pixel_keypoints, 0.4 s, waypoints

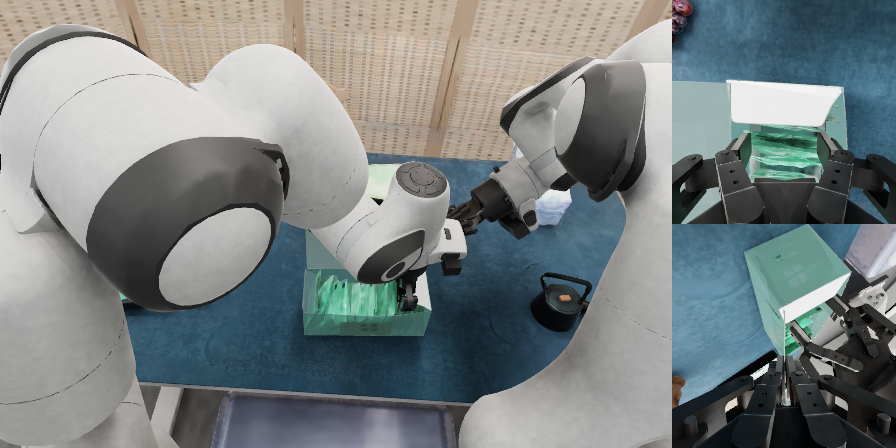R 189 26 888, -83 54 14, 3 29 -96, 2. L 125 124 870, 4 56 83, 5 83 -56, 58. Camera 832, 3 -66 -75

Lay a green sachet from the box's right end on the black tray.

R650470499596518497598522503 L570548499567624499562569499
